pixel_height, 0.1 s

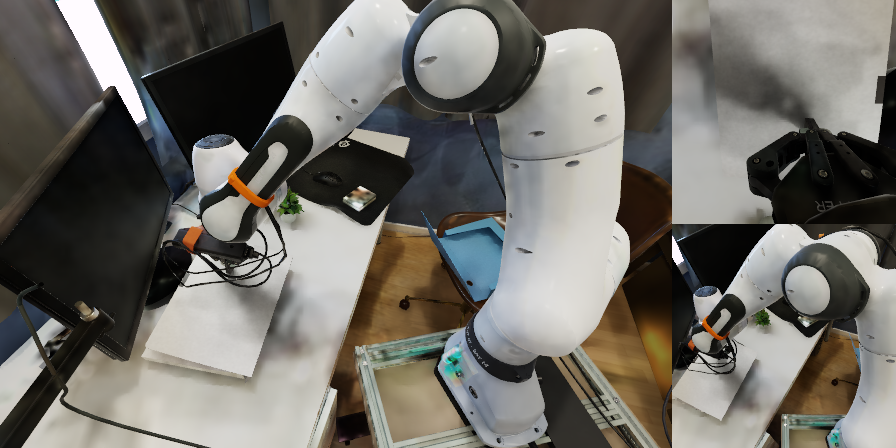R -273 621 424, -15 98 -13, -98 -13 15, 1. Camera 733, 0 73 68, 100 0 0

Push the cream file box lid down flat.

R245268123500501501499
